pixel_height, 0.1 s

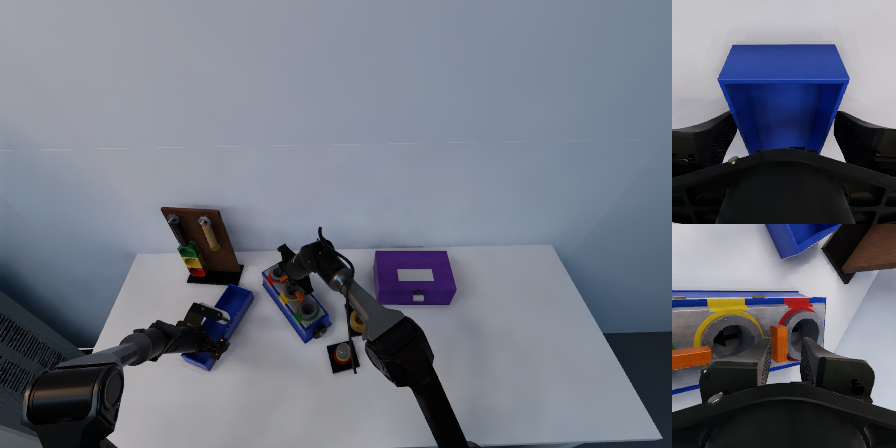R -134 796 525, -44 85 30, -53 -51 68, 23. L -339 888 383, 16 91 39, -93 0 36, 97. Camera 916, 0 74 67, 100 0 0

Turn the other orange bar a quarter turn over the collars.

R286276106498503502501 L209339028500500500501
